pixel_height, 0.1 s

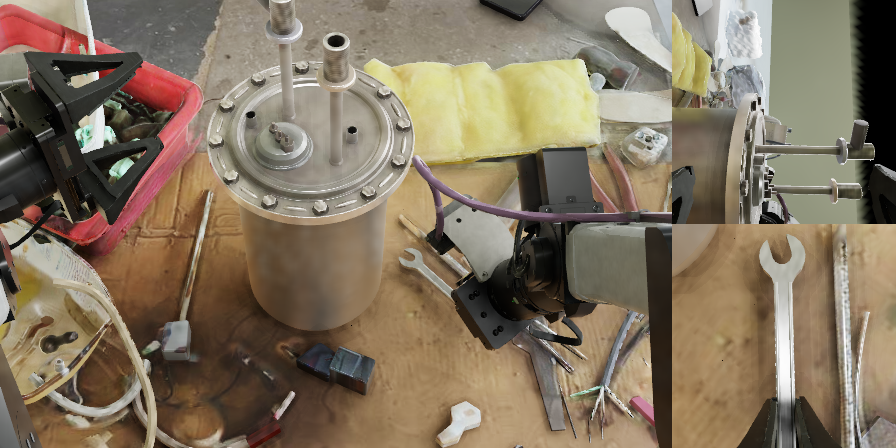R 135 755 445, -31 88 35, 77 2 64, 9. L -160 516 487, 79 0 62, -1 -100 3, 89. Camera 784, 0 81 59, 100 0 0

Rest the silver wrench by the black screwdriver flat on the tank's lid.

R491243108503499501491 L137109268500500500501
